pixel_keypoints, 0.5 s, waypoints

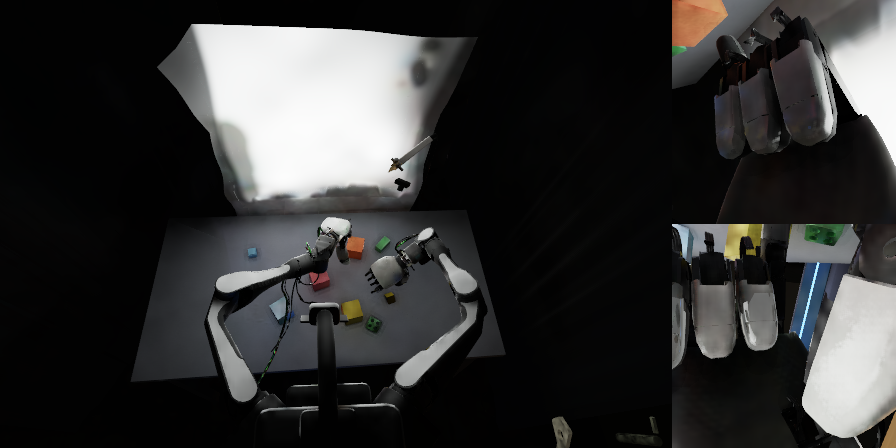R 178 214 1317, 15 82 56, 93 -30 19, 49, tips 39 112 70, 42 37 76, 26 76 4, 40 74 -8, 53 73 -26. L 37 83 1352, 72 42 55, 10 -84 53, 87, tips 31 -131 73, 32 -19 78, 20 -73 12, 33 -72 -2, 47 -71 -15. Camera 1283, 0 -53 -85

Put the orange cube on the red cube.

R548552500543596501559588499t500501500i500501500 L494501523522505517516547515t500500500i500500500
